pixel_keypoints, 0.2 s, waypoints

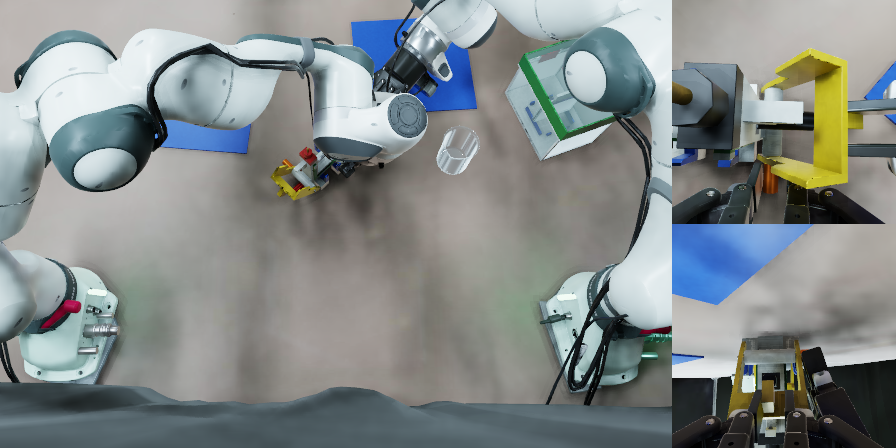R 54 -220 1182, -64 75 15, 71 66 -24, 21. L 44 -141 1203, -18 8 98, 69 -70 18, 23. Camera 1146, 1 -29 -96

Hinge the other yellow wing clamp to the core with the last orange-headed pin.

R561276500516333501532353500 L535391497530397498514420497
